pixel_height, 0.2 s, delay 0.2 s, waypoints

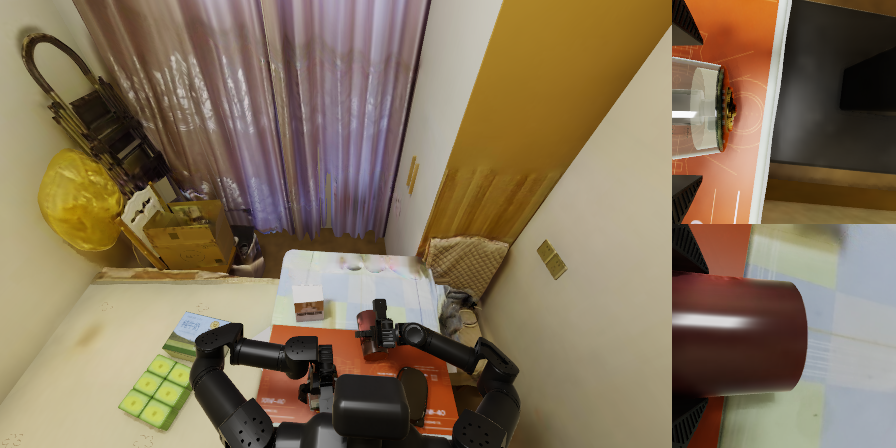R 156 1190 493, -16 92 35, 99 13 10, 108. L -42 1151 235, -1 99 -16, -100 -2 -7, 108. Camera 1237, 0 72 70, 100 0 0

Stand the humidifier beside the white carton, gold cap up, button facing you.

R371329088495508509461 L323401086499500499499
